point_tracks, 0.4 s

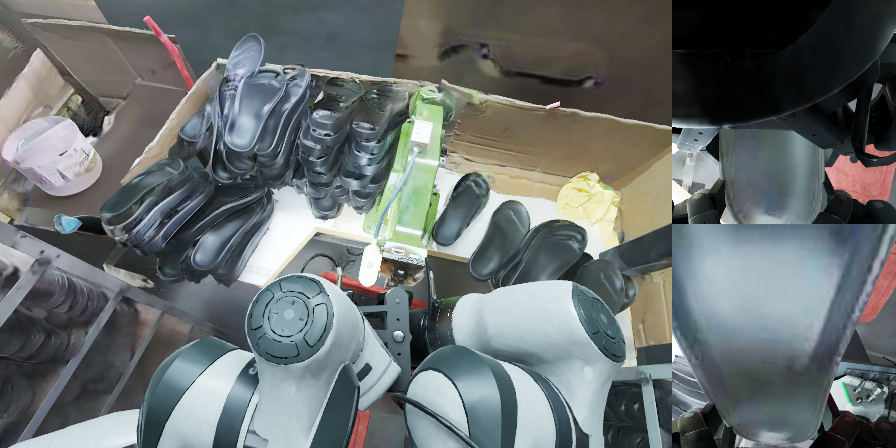R 53 198 584, -50 33 80, -4 92 -40, 80. L 28 199 589, 19 36 91, -4 93 -36, 73. Camera 923, 0 -41 -91
0: (417.0, 337.6, 0.488)
1: (368.0, 312.0, 0.604)
2: (367.6, 374.9, 0.564)
10: (340.2, 336.9, 0.480)
11: (352.1, 372.0, 0.572)
12: (353.3, 313.5, 0.606)

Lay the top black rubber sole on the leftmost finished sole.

0: (417.0, 337.6, 0.488)
1: (367.9, 324.0, 0.596)
2: (367.7, 361.6, 0.572)
10: (340.0, 336.9, 0.480)
11: (352.3, 358.7, 0.580)
12: (353.1, 325.5, 0.599)
